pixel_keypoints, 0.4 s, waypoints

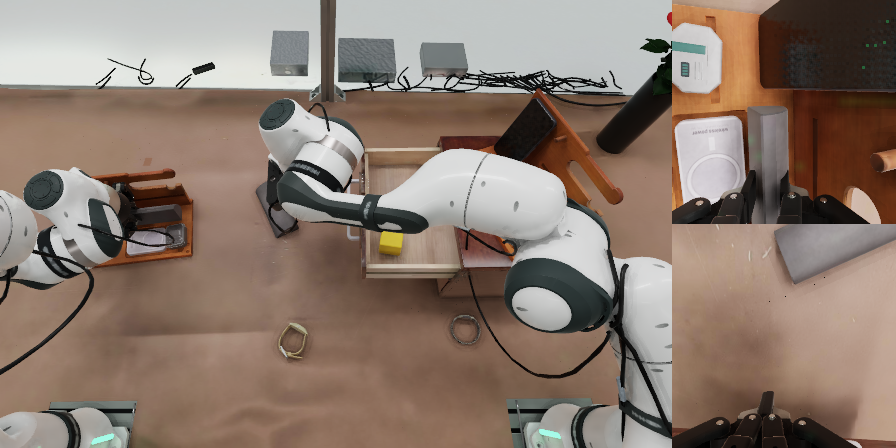R -15 -30 999, 24 43 87, -4 -89 45, 0. L -500 -23 1040, -6 9 99, -12 -99 8, 23. Camera 1021, 2 -45 -89

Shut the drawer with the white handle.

R480443500494489499494474502 L281475502302478501303490503
